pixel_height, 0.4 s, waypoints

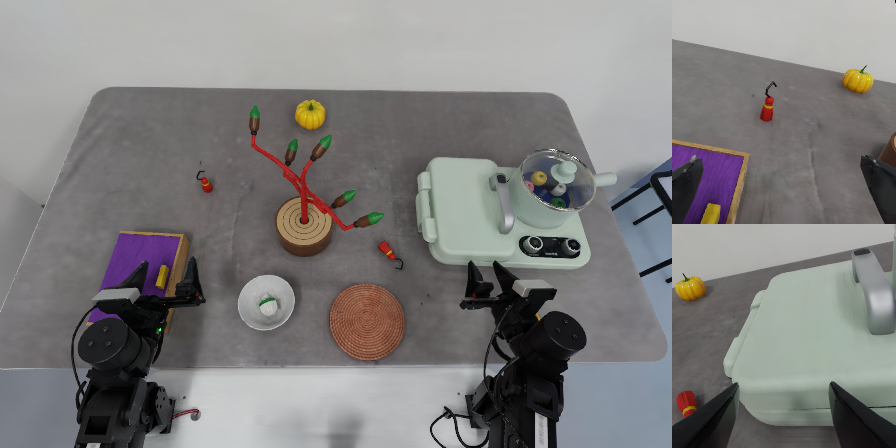R 315 649 250, -17 26 95, 96 25 11, 53. L -285 638 240, 4 19 98, 98 -22 0, 91. Camera 770, 4 89 46, 100 -4 0

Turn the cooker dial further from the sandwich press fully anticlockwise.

R529255137467536496499
